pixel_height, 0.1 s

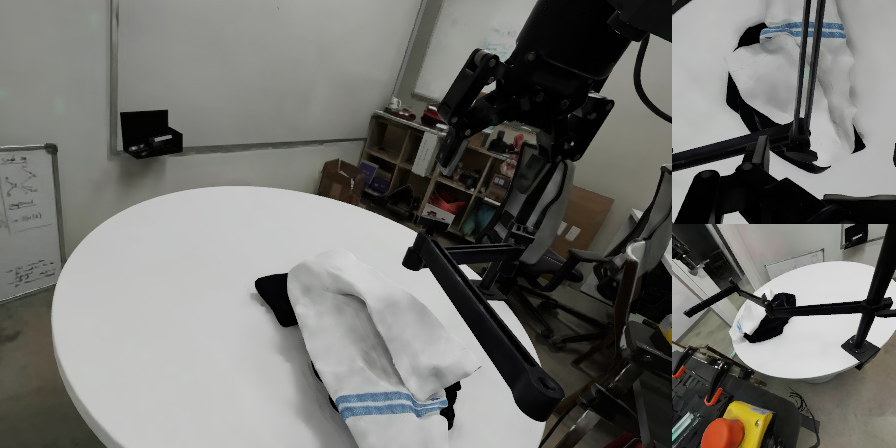R 167 71 336, -4 99 15, -98 -1 -20, 88. Camera 408, 11 41 91, 96 -27 0

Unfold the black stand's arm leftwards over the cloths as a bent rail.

R494183341500497498499
